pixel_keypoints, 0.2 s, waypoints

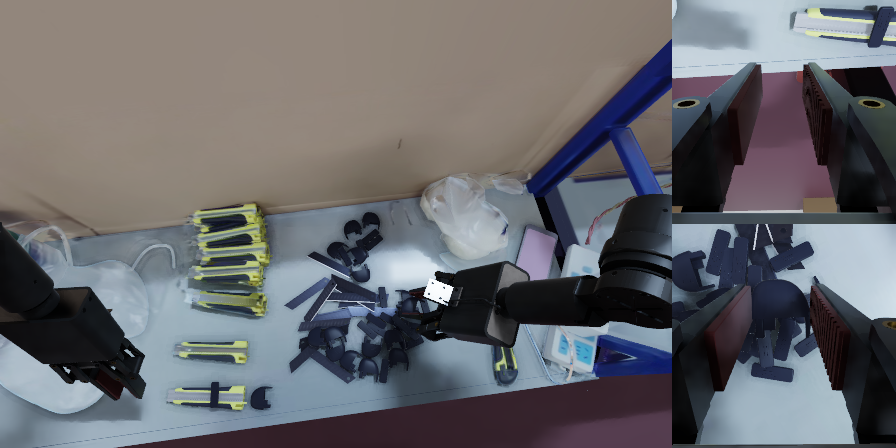R 135 141 631, -31 22 92, 40 -85 34, 35. L -312 244 547, 3 72 69, 100 -6 1, 25. Camera 723, -1 -36 -93

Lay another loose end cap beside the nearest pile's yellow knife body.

R576636487536658488544618486 L249686498306743498273745498
